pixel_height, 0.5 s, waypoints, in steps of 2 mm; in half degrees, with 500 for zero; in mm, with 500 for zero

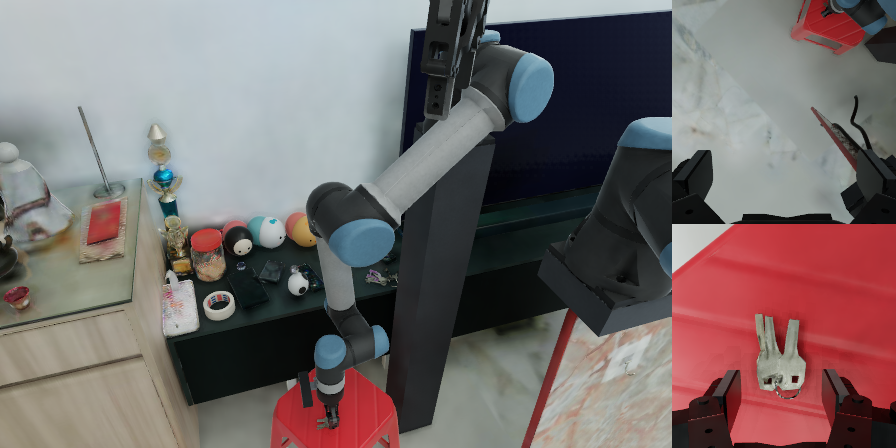R -16 1178 706, 0 100 0, -19 0 98, 48. L 109 155 424, 0 100 -1, 42 1 91, 85. Camera 1212, 0 59 81, 100 0 0

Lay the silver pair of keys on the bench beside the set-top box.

R330418010500500500500 L449095529
